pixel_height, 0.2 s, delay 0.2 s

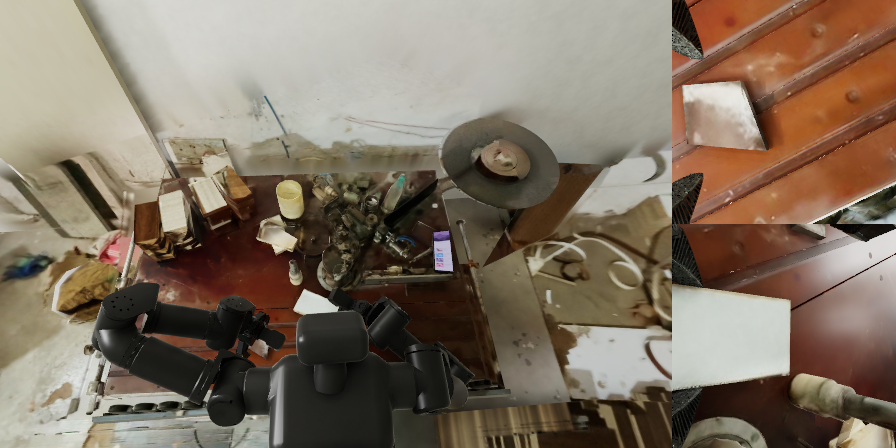R -47 1311 432, -64 72 28, 40 0 91, 85. L -271 1300 320, 0 100 0, -44 0 -90, 95. Camera 1339, 0 85 52, 100 0 0

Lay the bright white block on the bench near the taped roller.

R308309021501512501480 L258341039
